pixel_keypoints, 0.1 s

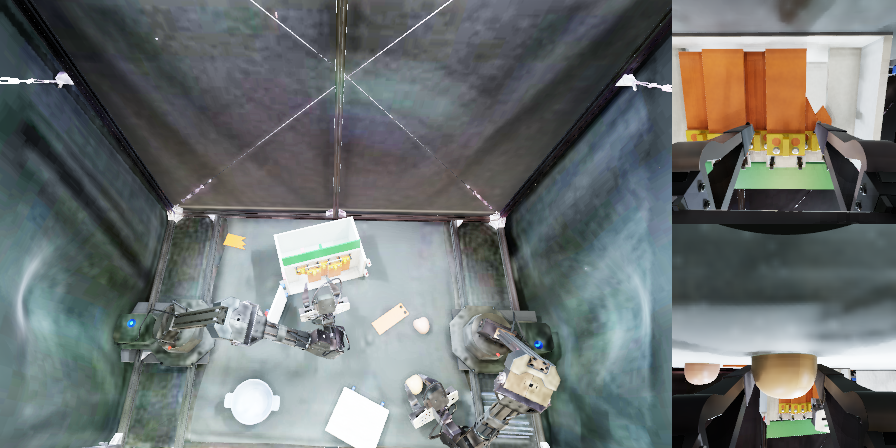R 238 477 1133, -44 -44 78, -87 44 -24, 45. L -59 187 1198, -25 -77 59, -97 22 -13, 57. Camera 1242, 2 -46 -89

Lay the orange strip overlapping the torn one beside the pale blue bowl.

R606790500587731499572747501 L489635505467588504493578505
